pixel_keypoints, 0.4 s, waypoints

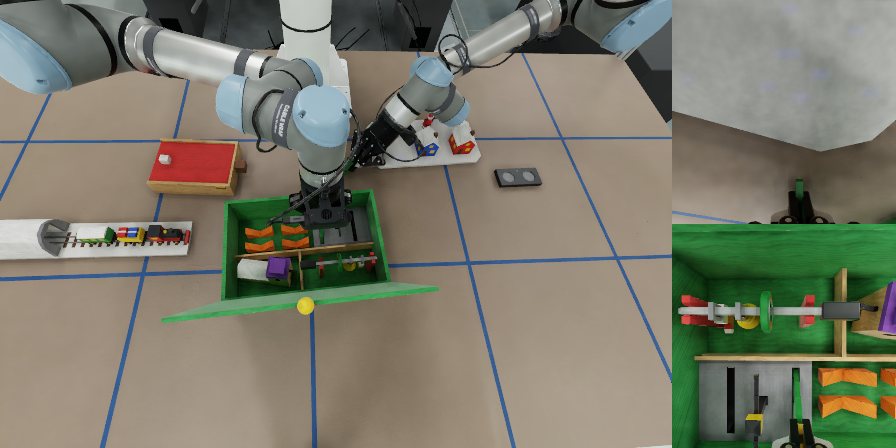R -35 -20 669, -5 41 91, -99 9 -10, 7. L 46 -162 834, -60 59 54, 49 80 -34, 6. Camera 707, 5 -42 -91

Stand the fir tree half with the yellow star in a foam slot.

R485447509489488507481490508 L545367501517418502515410499
